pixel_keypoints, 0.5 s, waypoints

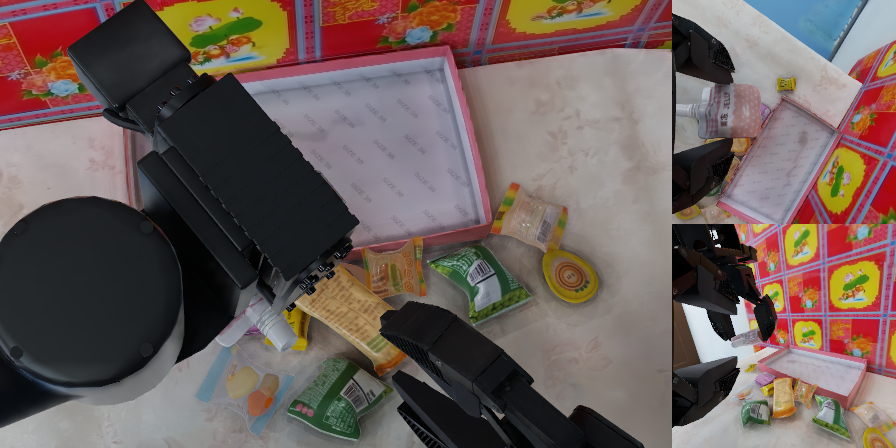R 36 78 631, -69 -49 53, 14 62 77, 59. L -69 40 701, -14 24 96, 76 -60 26, 71. Camera 790, 0 -41 -91

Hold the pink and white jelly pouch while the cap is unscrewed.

R651863521497646521491739490 L380482478409501480332620479
